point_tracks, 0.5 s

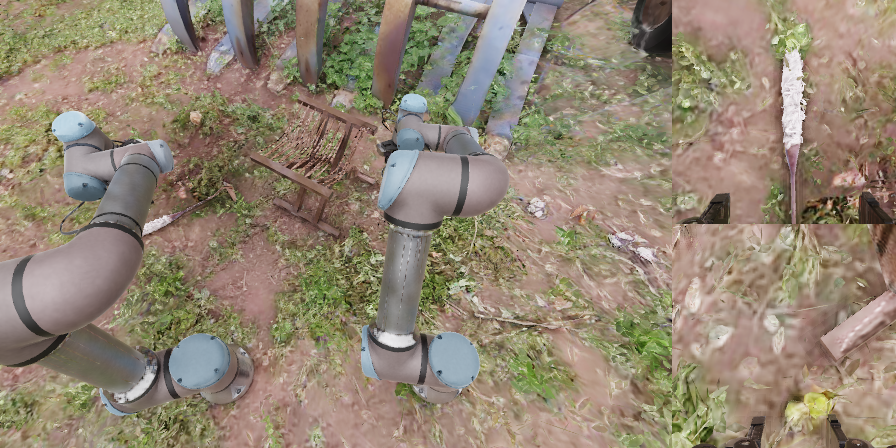R 206 -166 1296, -7 62 78, -38 -74 55, 45. L -570 -96 1070, 4 39 92, -51 -79 35, 88. Camera 1075, -2 -51 -86
0: (399.9, 152.6, 1.202)
1: (397.1, 184.3, 1.278)
2: (388.7, 172.3, 1.314)
10: (121.7, 170.9, 0.960)
11: (140.0, 178.5, 1.089)
12: (151.4, 205.6, 1.051)

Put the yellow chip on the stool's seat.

0: (398.5, 153.9, 1.207)
1: (395.8, 185.4, 1.283)
2: (387.5, 173.5, 1.318)
10: (121.7, 170.9, 0.960)
11: (140.0, 178.6, 1.089)
12: (151.4, 205.6, 1.052)
